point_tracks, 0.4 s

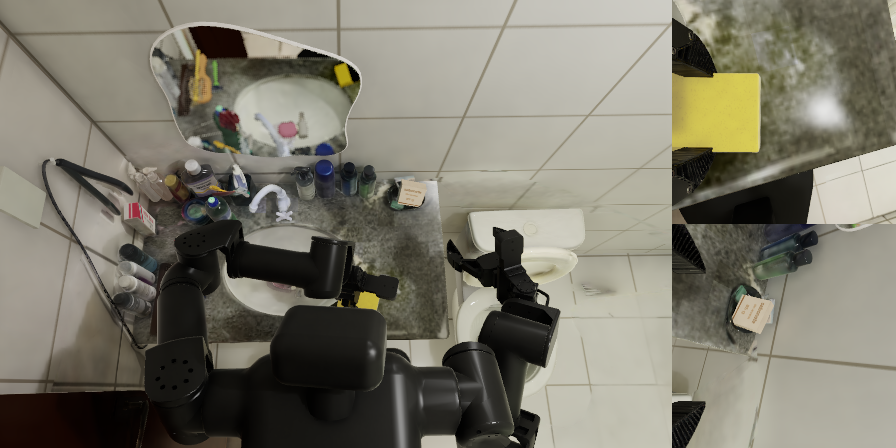R 325 26 1141, -21 -54 82, 96 -27 7, 105. L 62 199 1258, 23 39 89, -25 91 -33, 60. Camera 1318, -1 -33 -94
0: (493.7, 264.6, 1.044)
1: (445.4, 241.7, 1.137)
2: (493.7, 227.6, 1.146)
10: (349.9, 286.1, 1.151)
11: (355.4, 312.9, 1.245)
12: (362.4, 284.0, 1.272)

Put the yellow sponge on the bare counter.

10: (365.9, 291.7, 1.164)
11: (369.8, 314.6, 1.262)
12: (377.0, 292.0, 1.281)
